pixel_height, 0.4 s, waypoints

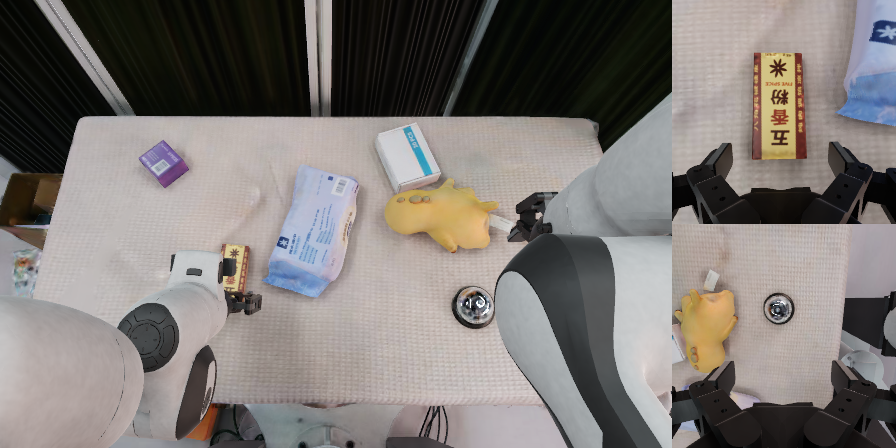R 243 533 143, 2 100 1, 4 1 -100, 85. L -184 797 171, 2 94 34, 100 0 -8, 85. Camera 845, 2 93 36, 100 -2 0

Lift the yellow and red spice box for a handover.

L228290023500500500500
